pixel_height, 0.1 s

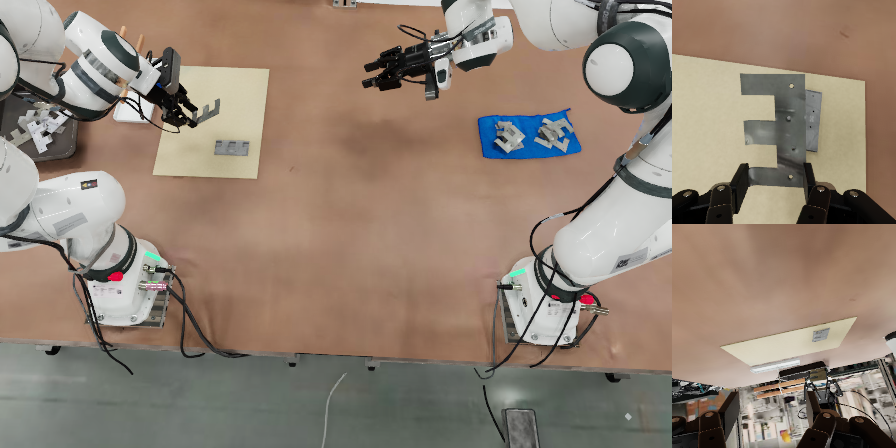R 96 877 779, -89 45 4, -14 -19 -97, 63. L -378 956 700, 46 89 0, 10 -6 -99, 51. Camera 1067, 2 93 37, 100 -2 0

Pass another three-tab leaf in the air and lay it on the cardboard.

R384079189507494488501 L179121108505508529481
